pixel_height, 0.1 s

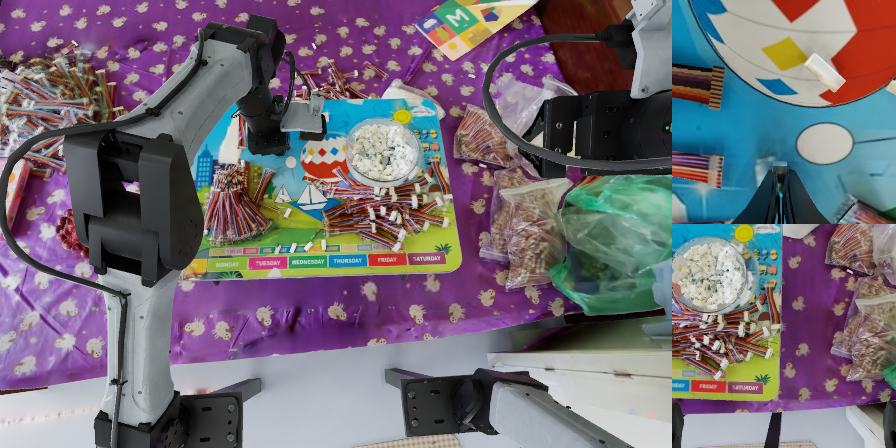R 256 310 203, -5 89 46, 100 1 7, 98. L -90 595 364, 15 99 2, 12 0 -99, 6. Camera 612, 3 94 34, 100 -3 0

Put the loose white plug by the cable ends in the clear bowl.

L289131076507486494496
